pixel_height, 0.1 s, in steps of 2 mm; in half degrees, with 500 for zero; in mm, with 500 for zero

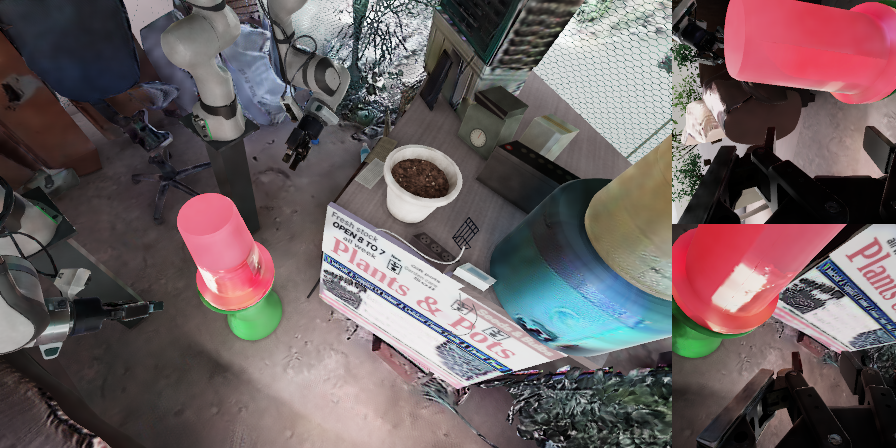R -372 792 258, 67 63 39, 73 -63 -24, 40. L -78 725 697, -44 50 -74, 19 86 47, 79. Camera 1540, 8 83 55, 100 -10 0

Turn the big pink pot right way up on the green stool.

R163306355518506502495 L283179386489505501501
